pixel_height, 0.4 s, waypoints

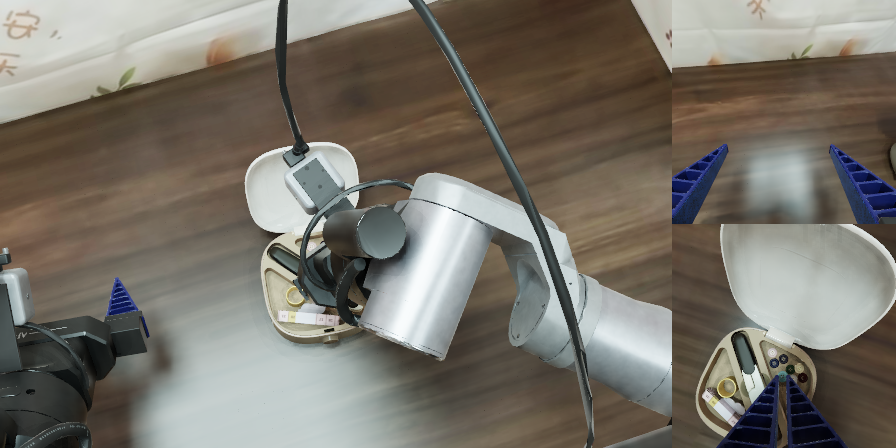R 0 821 277, -29 88 37, 79 0 61, 10. L -260 766 217, -13 57 81, 99 -2 17, 103. Camera 881, 0 94 35, 100 0 0

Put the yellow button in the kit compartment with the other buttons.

R362230067532478529511
